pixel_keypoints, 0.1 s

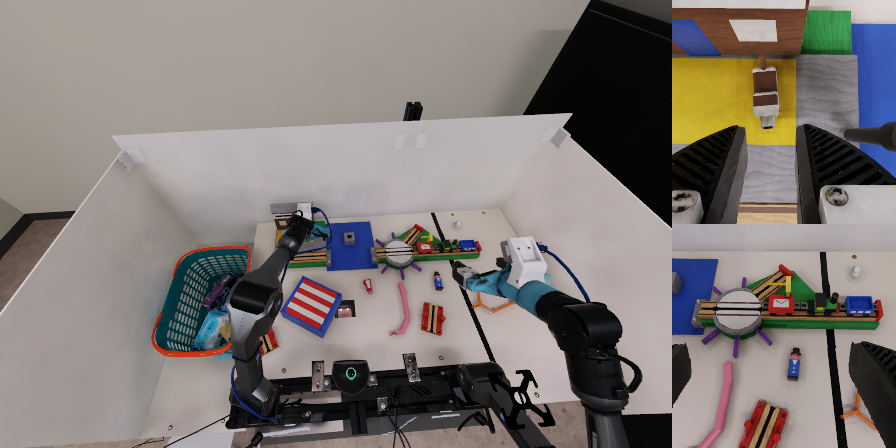R 345 98 606, -6 -21 98, 100 -8 5, 93. L -105 43 960, -1 13 99, 100 -5 2, 26. Camera 866, -1 -62 -79

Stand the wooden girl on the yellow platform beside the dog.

R681594500 L467508493479512494464512494
